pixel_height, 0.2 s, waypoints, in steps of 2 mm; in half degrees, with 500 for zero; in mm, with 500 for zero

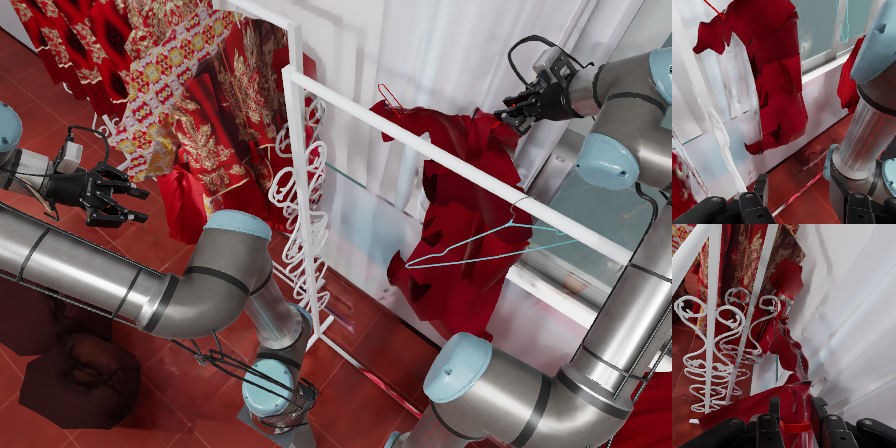R 333 579 651, -36 72 59, 61 -30 73, 29. L -388 699 503, 70 70 14, 20 0 -98, 54. Camera 2360, 0 83 55, 100 0 0

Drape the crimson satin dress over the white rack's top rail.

R503103898504499500471 L134211826501500496501
